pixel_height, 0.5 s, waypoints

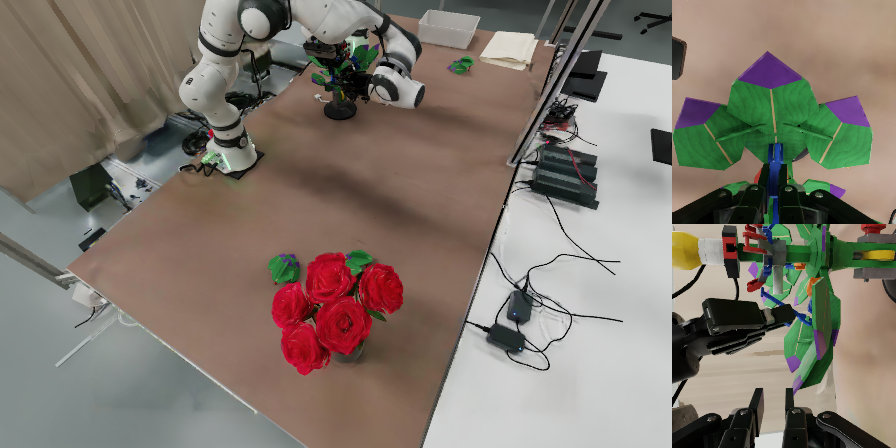R -12 602 1125, -74 18 65, 13 98 -12, 23. L -35 626 1238, 6 96 26, -95 -2 31, 9. Camera 866, -2 80 60, 100 3 0

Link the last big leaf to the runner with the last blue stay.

R338080264500500500501 L333071241498498498491
